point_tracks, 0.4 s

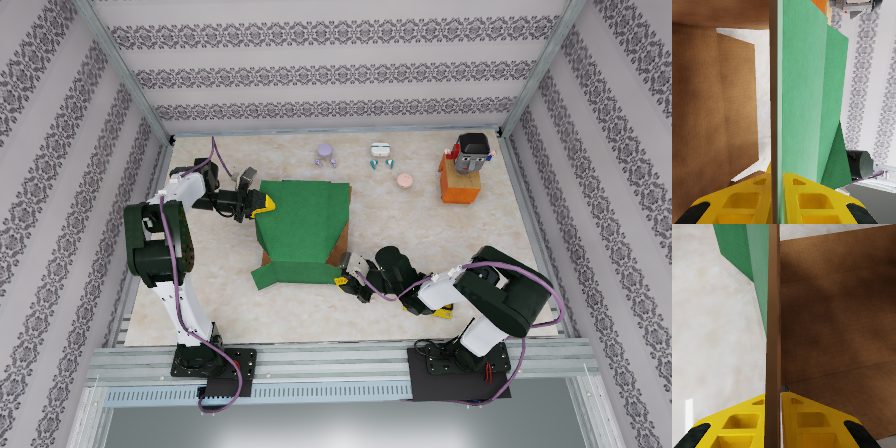R 9 144 951, -86 3 51, 27 -83 49, 2. L -171 -45 954, 94 11 32, 33 -44 -83, 3. Camera 956, -1 -49 -87
0: (381.9, 281.9, 0.889)
1: (338.2, 283.4, 0.946)
2: (340.4, 275.5, 0.957)
10: (222.4, 200.8, 0.915)
11: (271.2, 204.7, 0.944)
12: (269.6, 208.9, 0.963)

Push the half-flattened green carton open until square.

0: (382.7, 281.4, 0.890)
1: (339.4, 281.2, 0.949)
2: (341.6, 274.2, 0.959)
10: (222.6, 201.3, 0.919)
11: (271.1, 205.7, 0.949)
12: (269.6, 209.5, 0.965)
